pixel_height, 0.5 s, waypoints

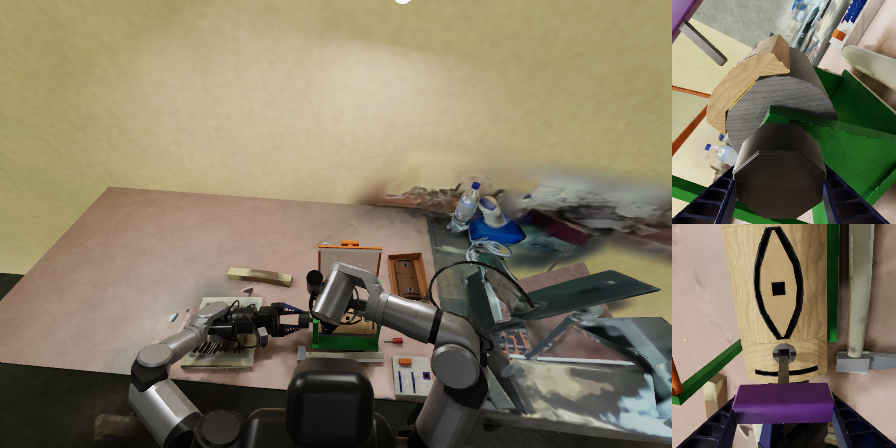R 1 845 453, 1 94 33, -7 33 -94, 60. L -85 972 497, 100 -1 -1, 0 89 -45, 54. Camera 1077, 2 71 70, 100 -3 0

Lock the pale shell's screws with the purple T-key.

R337313242493514505484 L303320105500500500475
